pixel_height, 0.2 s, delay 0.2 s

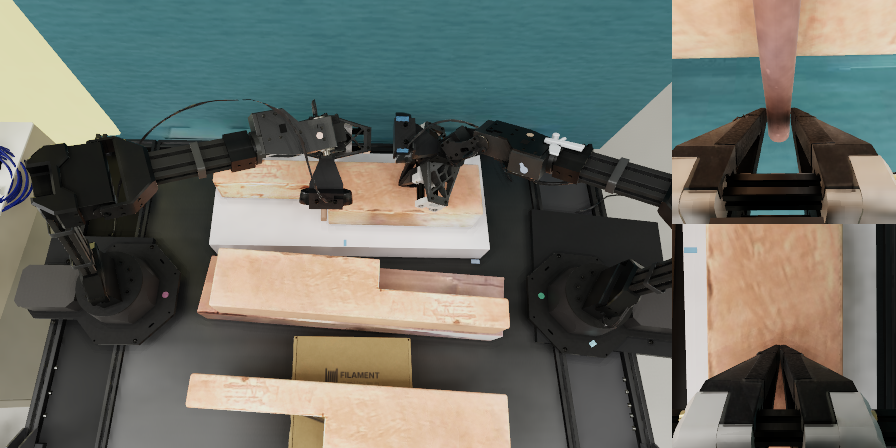R 125 760 373, -50 87 4, 4 -3 100, 0. L -19 740 449, -3 89 46, -100 -3 1, 18. Camera 915, 0 94 35, 100 0 0

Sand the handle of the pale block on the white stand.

R403187139497499496500 L318136187508500497482
